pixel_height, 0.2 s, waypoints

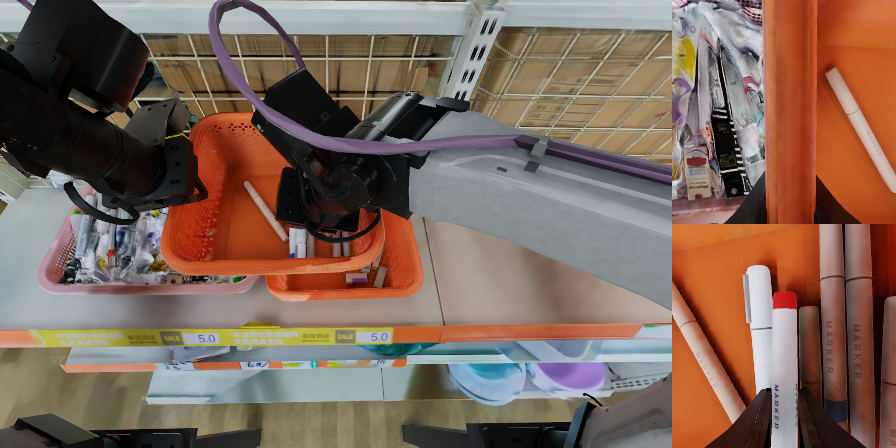R -42 374 252, -33 87 37, 94 34 3, 13. L -187 332 254, 19 91 37, 97 -22 5, 13. Camera 553, 1 85 53, 100 -1 0

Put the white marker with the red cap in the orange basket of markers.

R301211181501501502487 L194194221500500500487
